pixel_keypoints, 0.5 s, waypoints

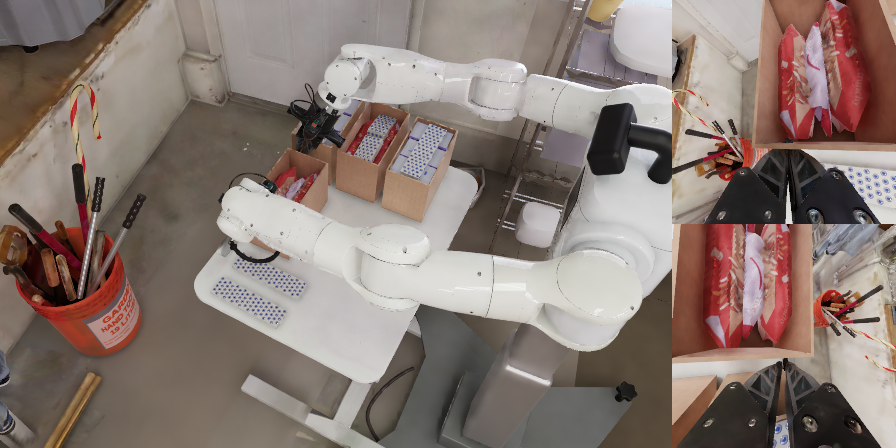R -89 -167 1447, -44 60 66, -83 -56 -5, 0. L -188 -5 1341, -10 7 99, 83 55 5, 0. Camera 1211, 0 -57 -82

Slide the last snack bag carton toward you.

R494359487476416488469409487 L431497496435506496428499496
